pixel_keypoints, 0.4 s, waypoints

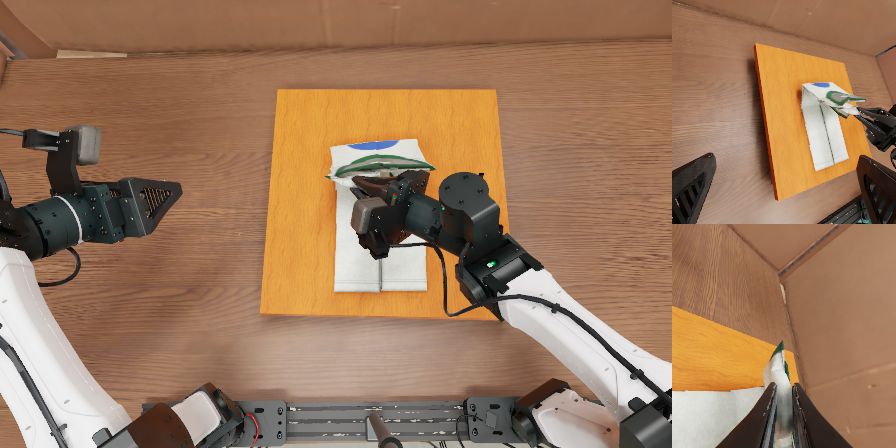R 36 -55 712, -78 -42 46, 14 -84 -52, 12. L -241 -39 611, 54 -34 77, 83 2 -56, 97. Camera 888, -4 -33 -94

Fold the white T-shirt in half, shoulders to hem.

R593565528523504500526490503 L218502500342453497284455502
